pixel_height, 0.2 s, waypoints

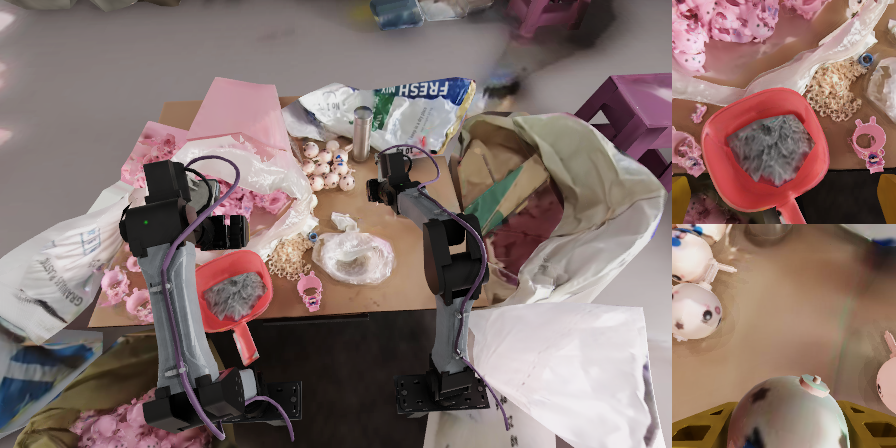R 122 844 667, -10 73 68, 99 1 14, 43. L -252 622 378, -1 88 48, 100 -2 4, 93. Camera 936, -1 84 54, 100 1 0

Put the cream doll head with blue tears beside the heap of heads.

R368189086495498499457
